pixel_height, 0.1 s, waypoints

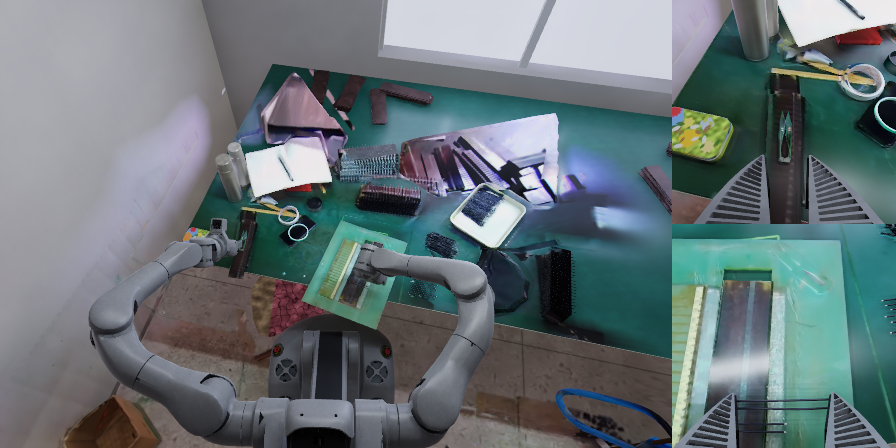R 130 1378 675, 11 96 28, 93 0 -36, 87. L -389 1283 774, 2 82 58, 100 0 -3, 40. Camera 1420, 0 83 56, 100 0 0

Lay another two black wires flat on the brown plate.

R360279022505503498489 L234243137500501500502
